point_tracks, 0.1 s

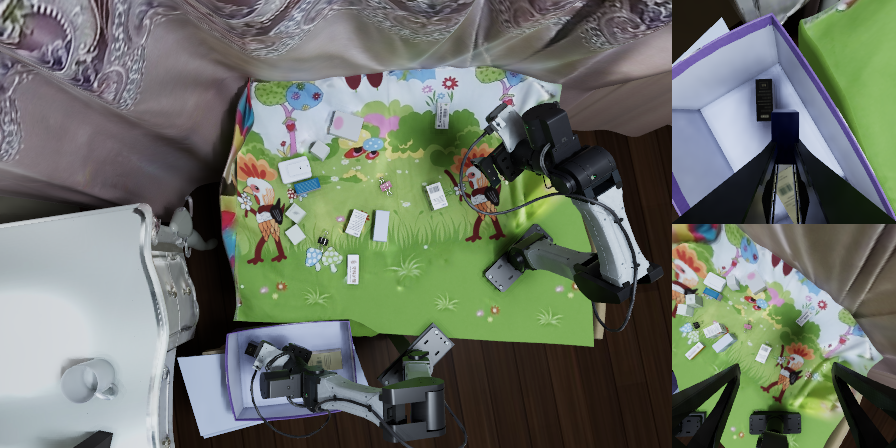R 325 -161 978, -35 -29 89, 72 -69 5, 98. L -140 342 1229, -41 -9 91, 41 -91 9, 17. Camera 1288, 0 -8 -100
0: (534.6, 156.0, 0.871)
1: (472.7, 166.1, 0.974)
2: (512.7, 127.1, 0.981)
10: (297.7, 372.3, 1.120)
11: (285.5, 348.4, 1.231)
12: (279.5, 361.7, 1.228)

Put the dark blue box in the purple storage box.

10: (304.5, 369.1, 1.175)
11: (294.5, 347.1, 1.288)
12: (289.8, 357.6, 1.286)
